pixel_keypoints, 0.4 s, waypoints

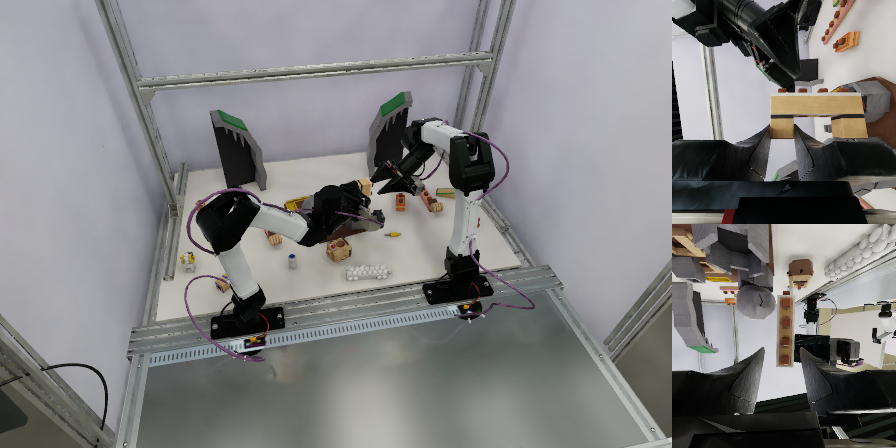R 126 -114 1284, -68 69 25, 41 63 -66, 53. L 56 -105 1237, 59 -49 64, -7 76 64, 31. Camera 999, 0 -73 -69

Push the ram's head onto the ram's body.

R570410506535441507547463501 L494474497517448488518440504
